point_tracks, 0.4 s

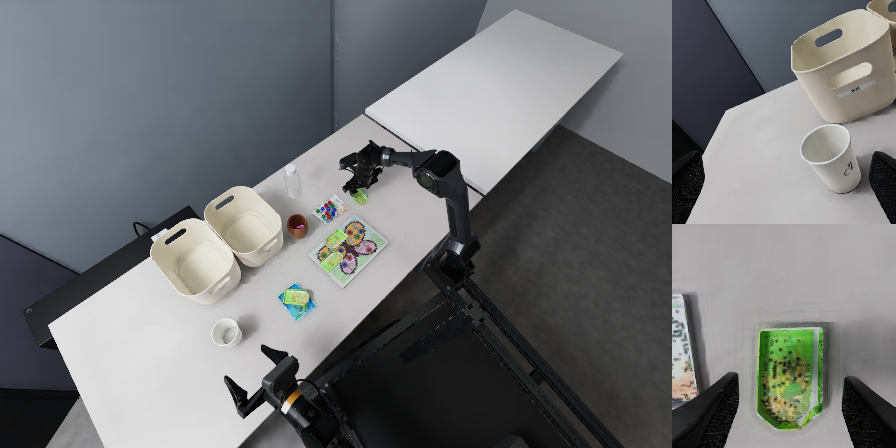R 89 -132 1152, -9 39 92, 84 -47 28, 64. L -202 328 703, -81 -40 44, 57 -32 75, 100. Camera 972, 1 -50 -86
0: (365.0, 172.1, 1.042)
1: (350.3, 194.1, 1.140)
2: (368.3, 184.4, 1.164)
10: (286.9, 398.9, 0.651)
11: (268.0, 348.9, 0.748)
12: (227.2, 384.0, 0.658)

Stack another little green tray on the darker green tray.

0: (365.0, 178.7, 1.066)
1: (350.7, 199.6, 1.165)
2: (368.3, 190.0, 1.188)
